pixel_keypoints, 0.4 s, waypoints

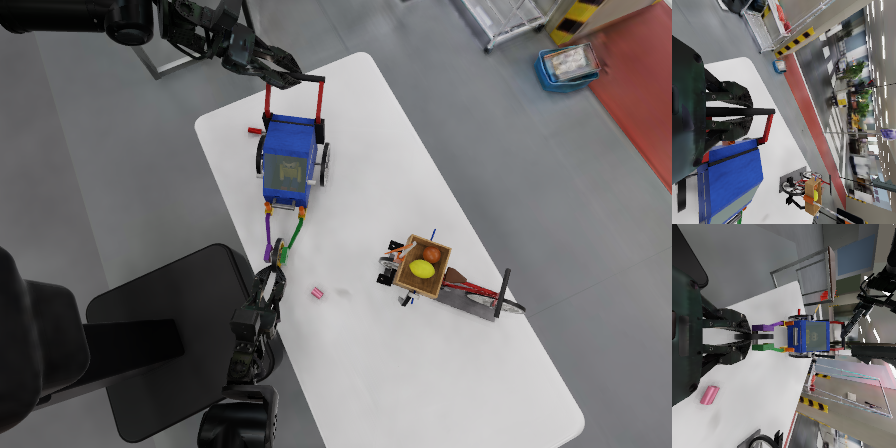R -154 115 831, 13 -74 66, 99 14 -4, 12. L -92 -344 783, 83 19 53, -14 98 -14, 16. Camera 899, 0 -24 -97

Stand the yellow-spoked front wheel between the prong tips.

R426637499436570498444572499 L412247500461288501461277498
